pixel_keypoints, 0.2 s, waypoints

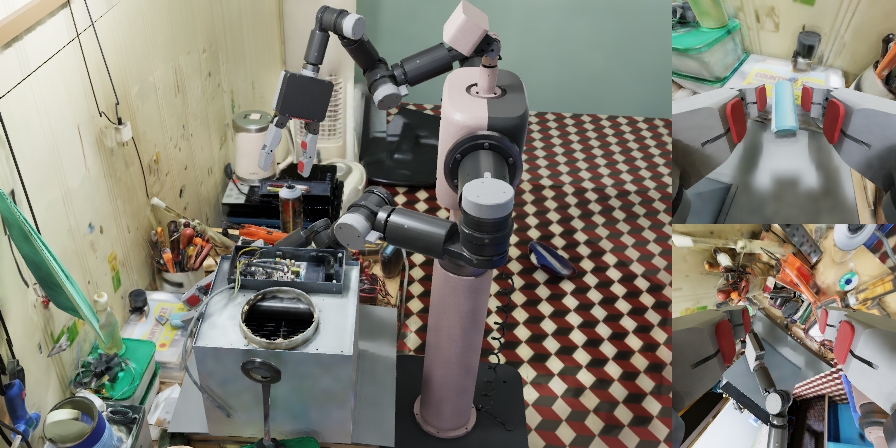R -144 -149 1980, -28 92 28, 84 9 53, 106. L -381 223 1858, -82 52 25, -11 -56 82, 55. Camera 1344, 0 -83 -56

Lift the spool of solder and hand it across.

R459356500427414500468423500 L392589497356608499353640495
